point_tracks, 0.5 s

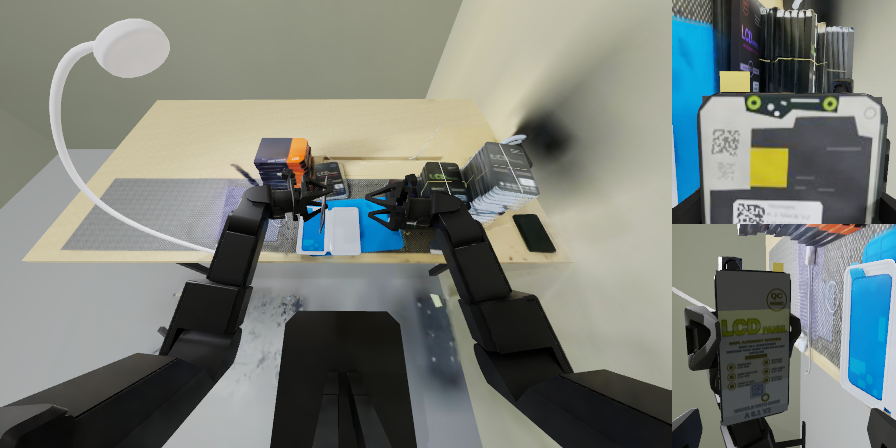R 92 -45 486, -94 -11 32, 23 48 85, 79. L -27 -68 503, 95 -11 30, 21 -49 -85, 70. Base. Camera 561, -1 -49 -87
0: (421.9, 210.5, 0.447)
1: (369.9, 194.9, 0.444)
2: (372.8, 216.3, 0.528)
10: (279.3, 202.1, 0.468)
11: (328.7, 187.5, 0.465)
12: (323.3, 208.1, 0.541)
base: (0.000, 0.000, 0.000)

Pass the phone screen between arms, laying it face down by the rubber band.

0: (422.1, 199.7, 0.432)
1: (366.6, 198.0, 0.468)
2: (379.2, 212.2, 0.532)
10: (255.4, 199.5, 0.451)
11: (307.7, 196.9, 0.489)
12: (296.5, 211.2, 0.547)
base: (0.000, 0.000, 0.001)
